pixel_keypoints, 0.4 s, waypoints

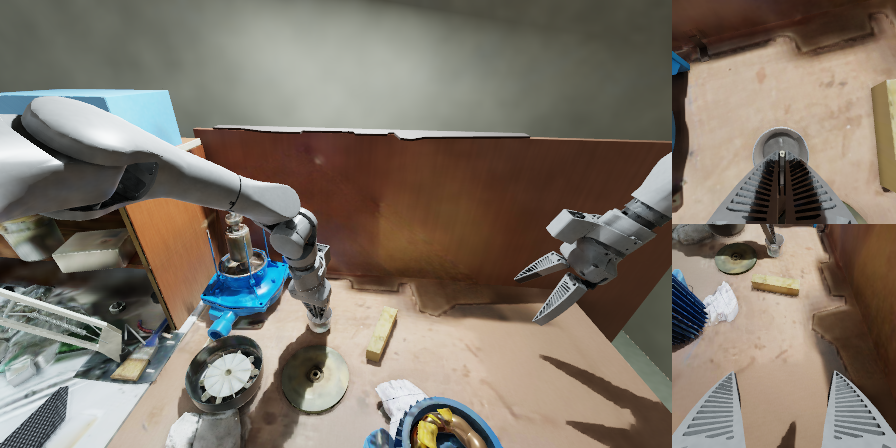R 438 168 614, -41 73 54, 26 -48 84, 119. L -48 255 765, 10 72 69, 93 18 -32, 6. Base. Camera 651, 0 -87 -49

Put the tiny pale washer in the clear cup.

R739558500704648495682580504 L478605508490643504477636510 B500500500
